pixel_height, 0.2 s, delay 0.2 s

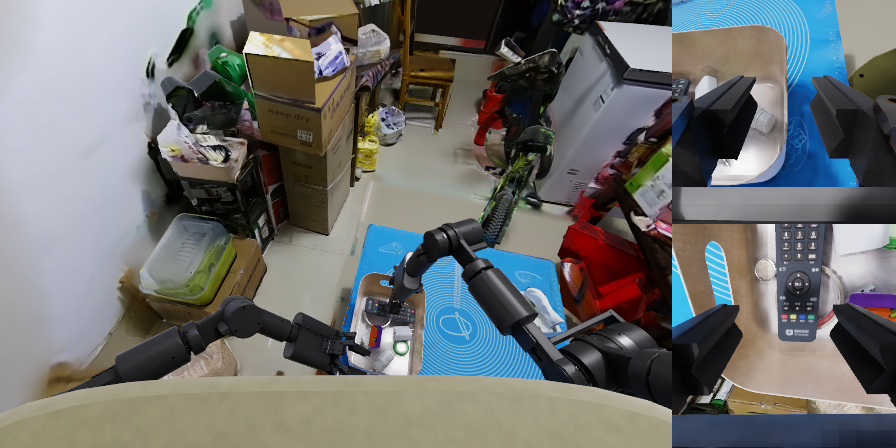R 156 832 429, -10 98 18, -23 16 -96, 58. L 61 801 235, 77 63 -10, -22 11 -97, 36. Base. Camera 969, 0 77 64, 100 0 0

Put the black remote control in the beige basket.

R395292207500500500501 L362363168500500500502 B500500500
